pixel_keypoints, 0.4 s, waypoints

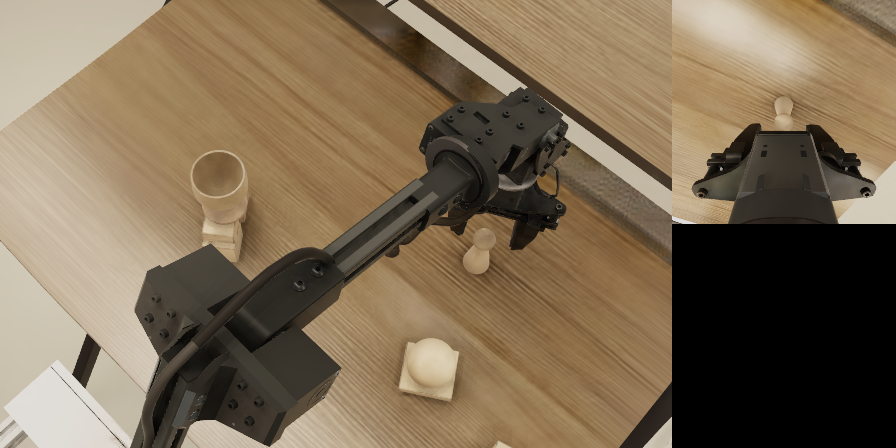R 130 1 737, 0 44 90, 96 25 -12, 39. Camera 748, 0 -43 -90

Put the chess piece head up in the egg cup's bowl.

R673419541612506535682534535
